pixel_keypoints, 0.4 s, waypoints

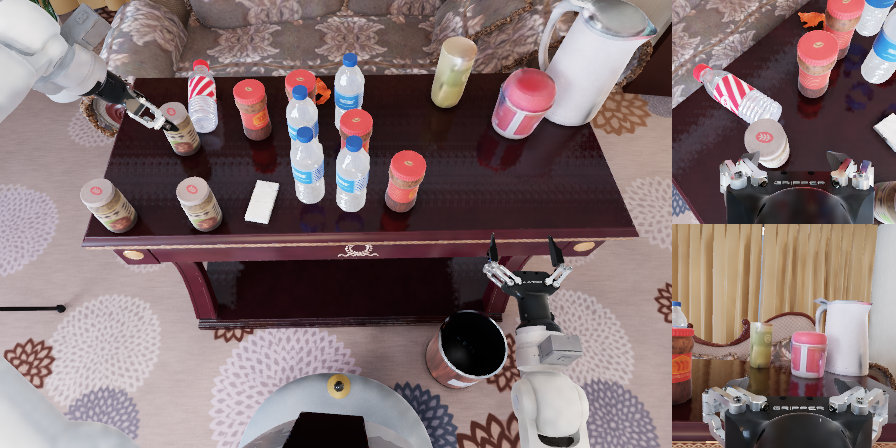R 346 19 774, 5 -88 48, 100 2 -6, 103. L -346 -213 831, 28 13 95, 72 63 -30, 82. Camera 764, 0 -50 -87

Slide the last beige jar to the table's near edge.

L283271547337349529315305542
